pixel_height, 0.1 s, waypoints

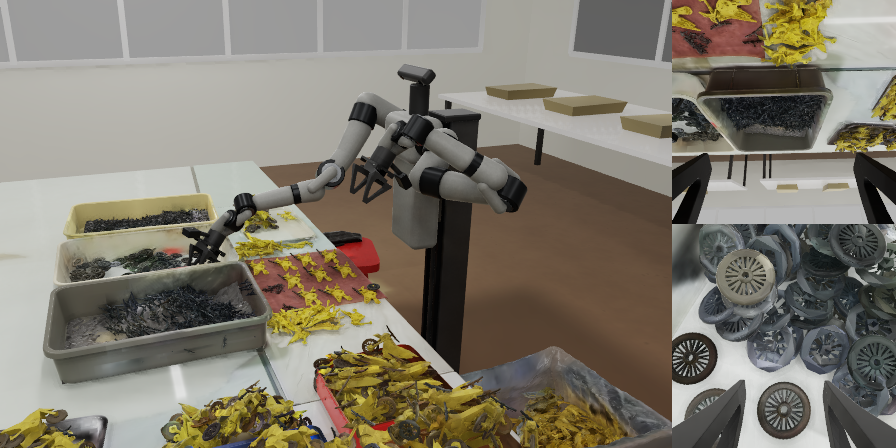R -435 793 1768, -52 75 -41, -68 -7 73, 49. L 63 488 1567, -52 83 -20, 33 -2 -94, 89. Camera 825, 0 34 94, 100 0 0

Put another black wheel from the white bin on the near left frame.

R196270029503500501499
